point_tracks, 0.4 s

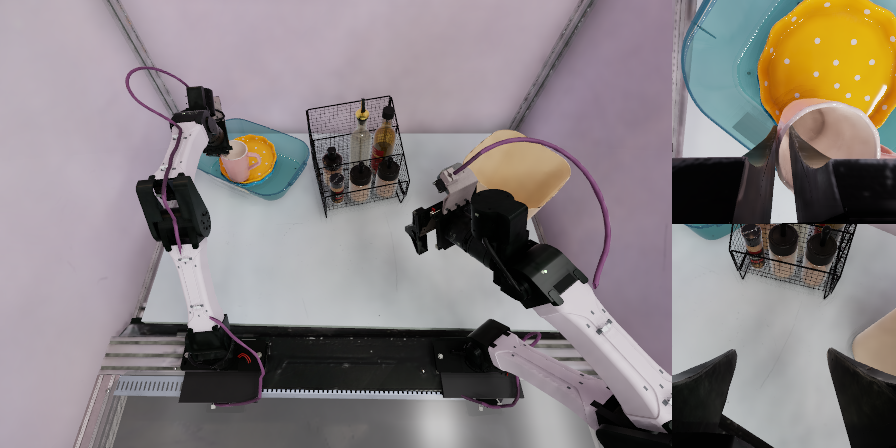R 189 -10 672, -41 -46 79, 88 -42 22, 85. L -347 -219 976, -14 -11 98, 98 -16 12, 9. Camera 849, -3 -51 -86
0: (468.2, 248.7, 0.577)
1: (405.1, 229.6, 0.660)
2: (446.3, 208.9, 0.683)
10: (212.8, 147.0, 0.858)
11: (226.9, 151.3, 0.978)
12: (217.3, 152.6, 0.974)

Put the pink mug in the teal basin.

0: (468.2, 248.7, 0.577)
1: (405.0, 229.6, 0.660)
2: (446.4, 208.8, 0.683)
10: (217.1, 145.1, 0.866)
11: (230.4, 147.5, 0.985)
12: (223.7, 148.6, 0.983)
